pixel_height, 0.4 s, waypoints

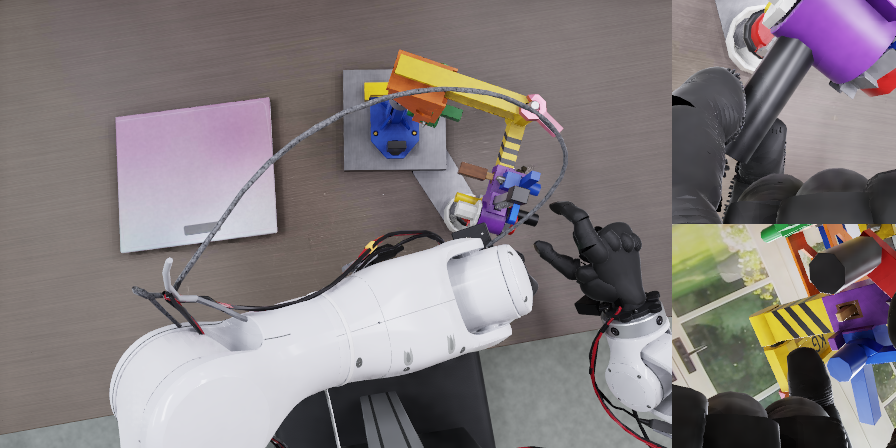R 291 958 74, -93 12 34, -28 35 -89, 40, tips 3 -115 199, 9 -171 195, -2 -123 118, 10 -123 107, 23 -120 99. L 181 952 31, -35 80 48, 83 51 -23, 13, tips -15 129 193, -17 151 191, -27 122 117, -12 121 111, 6 120 104. Camera 1167, 0 100 8, 100 0 0

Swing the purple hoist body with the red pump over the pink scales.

R551225209500500500502t501499500i500501500l500500500 L417284214501527499487t499500500i500500500m500500500
